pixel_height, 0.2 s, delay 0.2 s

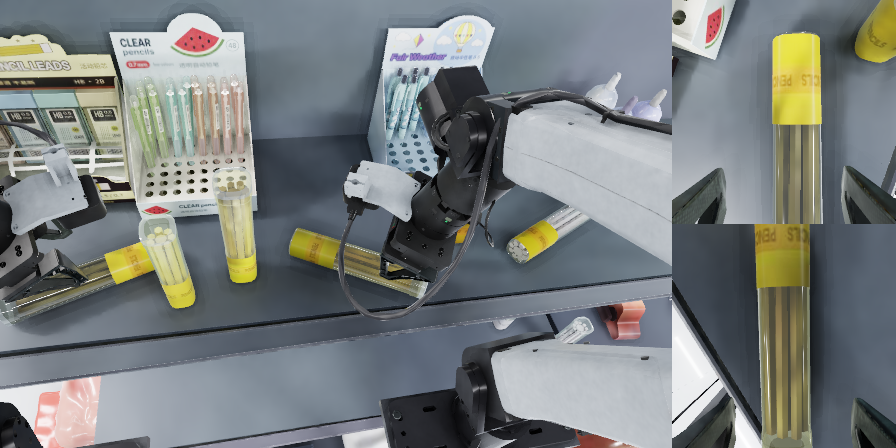R 111 486 306, -28 96 10, 31 -1 95, 65. L -266 478 278, 34 90 27, 50 7 -86, 65. Camera 546, 6 82 57, 100 -8 0

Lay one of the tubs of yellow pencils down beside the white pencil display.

R394252059498499501499 L070257068499501498499
